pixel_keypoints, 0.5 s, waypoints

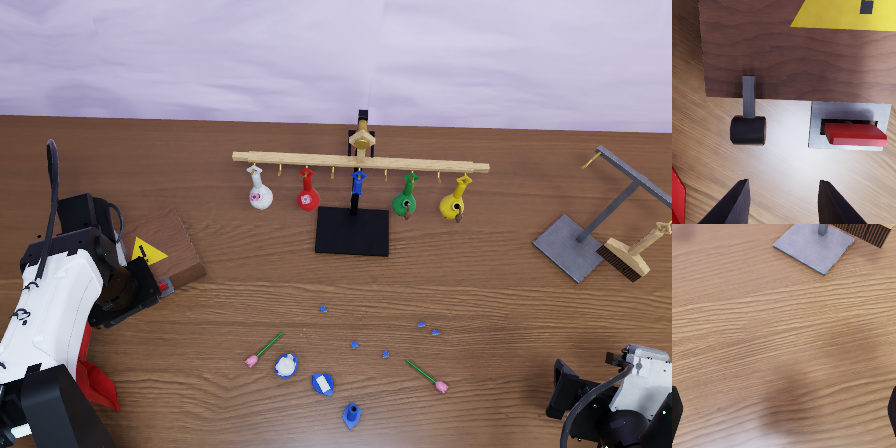R 347 203 654, 15 -37 92, 98 20 -8, 96. L -318 128 779, -9 37 93, 85 -45 26, 36. Camera 849, 2 -47 -88

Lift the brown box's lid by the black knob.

R794832500714713500802741500 L264613481306609489269636488
